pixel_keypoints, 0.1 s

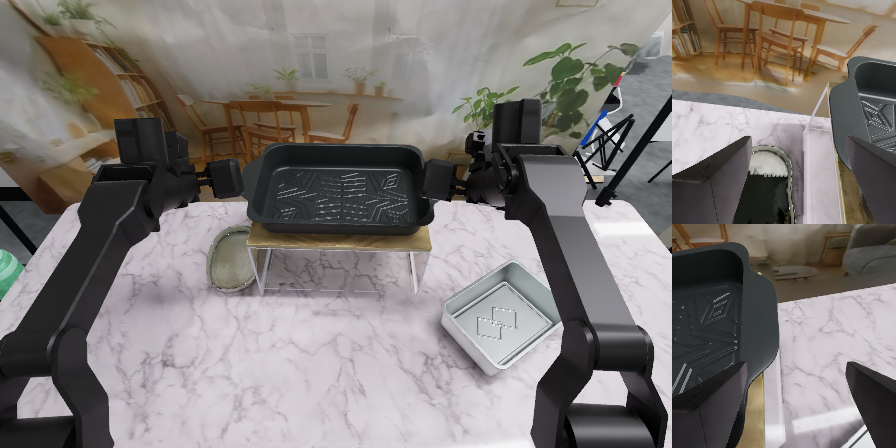R 229 -61 647, -1 -6 100, 99 16 2, 62. L -243 -81 666, 7 -24 97, 99 -13 -10, 60. Camera 721, -1 -68 -73

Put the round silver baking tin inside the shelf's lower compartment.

R679479457621480469674494460 L316482513366455515328465507
